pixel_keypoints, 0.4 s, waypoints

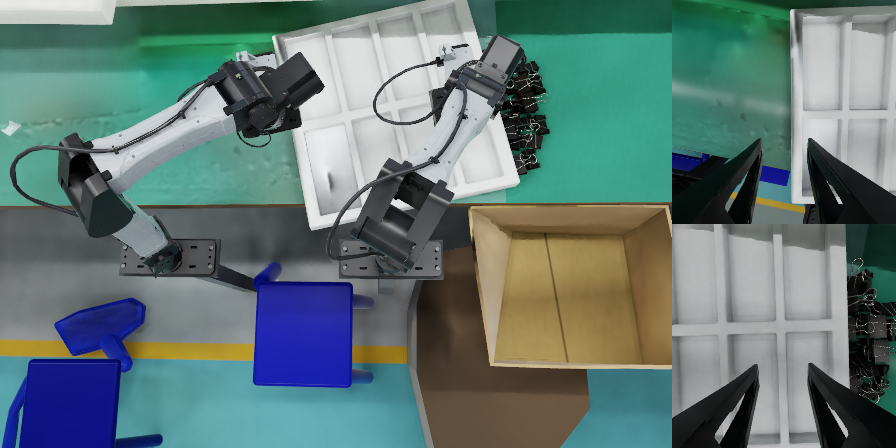R 220 -230 988, -2 -21 98, 98 -20 -3, 52. L -115 -201 951, -2 -17 98, 98 -21 -2, 48. Camera 1041, -7 -20 -98

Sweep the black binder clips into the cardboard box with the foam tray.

R624342584593347574624336575 L431334500457331500419344500
